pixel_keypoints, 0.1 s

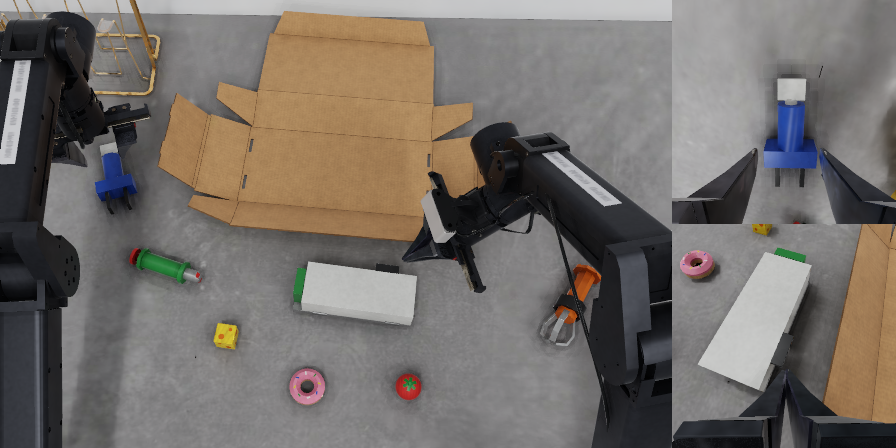R 103 45 870, -67 48 57, -24 -86 44, 0. L -339 -96 931, -3 42 91, 96 -25 15, 49. Camera 853, 1 -45 -89

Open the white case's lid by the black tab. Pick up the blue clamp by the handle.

R636491518570564517566544516 L243331514295392513246409513
